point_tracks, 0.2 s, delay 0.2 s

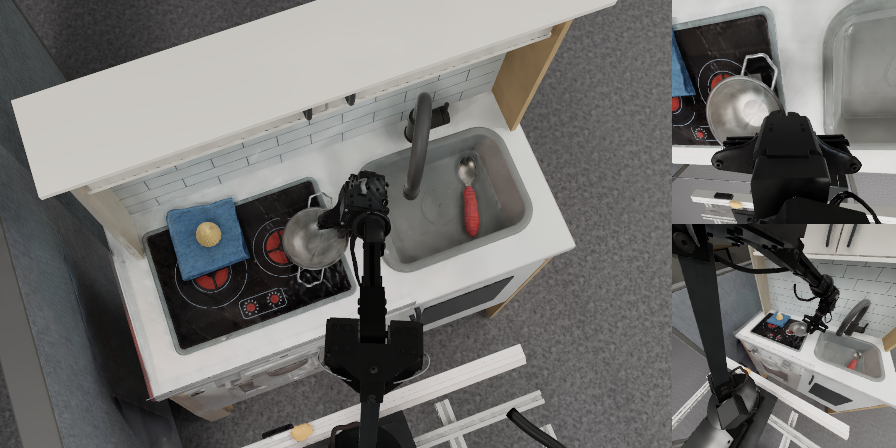R 15 8 1244, -16 37 92, 96 -16 23, 6. Camera 1325, 0 -28 -96
0: (362.0, 196.4, 1.134)
1: (337.5, 231.0, 1.241)
2: (355.0, 228.1, 1.247)

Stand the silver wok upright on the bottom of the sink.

0: (392.4, 201.7, 1.131)
1: (376.5, 240.8, 1.238)
2: (390.1, 238.3, 1.240)
